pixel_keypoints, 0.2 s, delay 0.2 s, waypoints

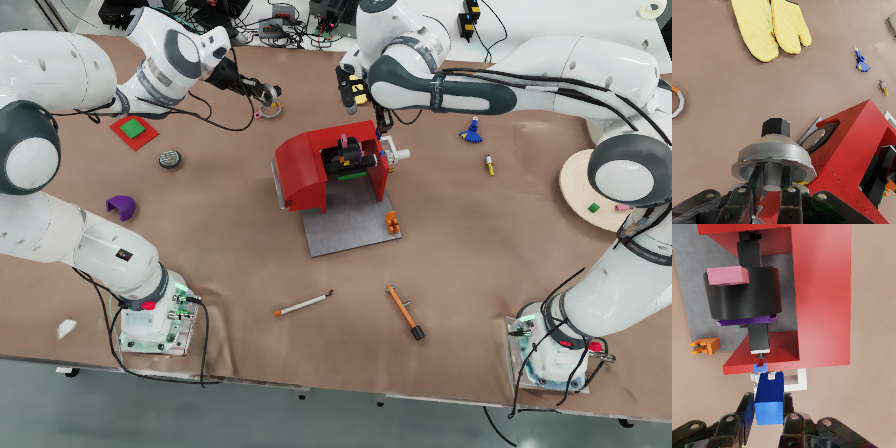R 118 -254 1035, 13 41 91, -20 -88 42, 24. L -197 -339 1091, 59 20 78, 75 23 -62, 16. Camera 1110, 1 -44 -90

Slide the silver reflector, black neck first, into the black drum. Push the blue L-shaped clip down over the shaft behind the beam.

R537330523545378524543369515 L403299492442332487438331480
